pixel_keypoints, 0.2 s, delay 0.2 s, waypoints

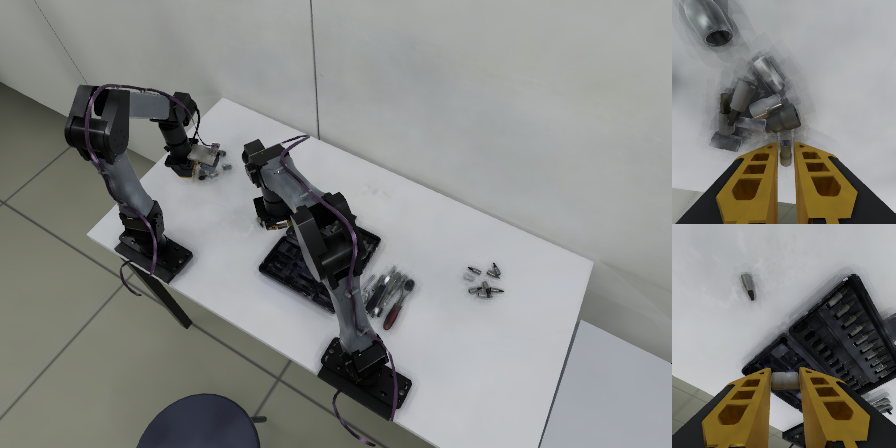R -134 -2 1098, 0 49 87, 96 -26 15, 23. L -416 -148 1283, 1 56 83, -13 82 -56, 11. Camera 1035, 0 -52 -85

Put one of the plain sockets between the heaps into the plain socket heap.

R399459528402501525415496523 L344378507355425511357417506
